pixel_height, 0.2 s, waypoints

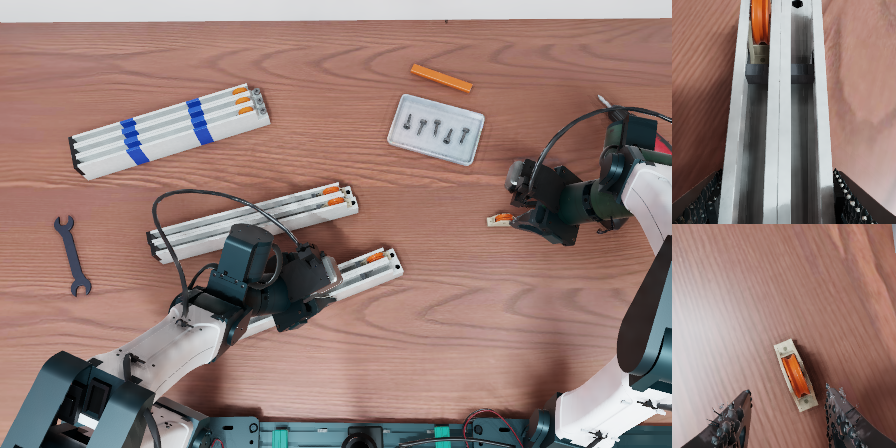R 257 835 317, -53 83 18, 36 3 93, 35. L -54 858 208, 66 70 26, 36 0 -93, 42. Camera 900, -4 94 34, 100 4 0

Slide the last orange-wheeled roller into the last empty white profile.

R529203075507472493499 L322287041500500500458
